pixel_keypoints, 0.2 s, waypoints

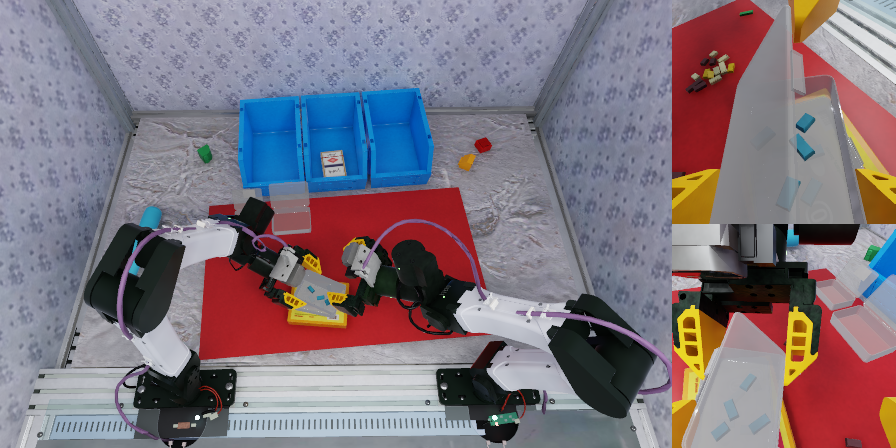R 11 98 897, -85 -11 52, 33 -87 36, 93. L -58 132 943, 82 51 26, -42 85 -32, 68. Camera 950, -1 -50 -86

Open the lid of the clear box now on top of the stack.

R562581498498598509522521504 L424552501465619502481568499
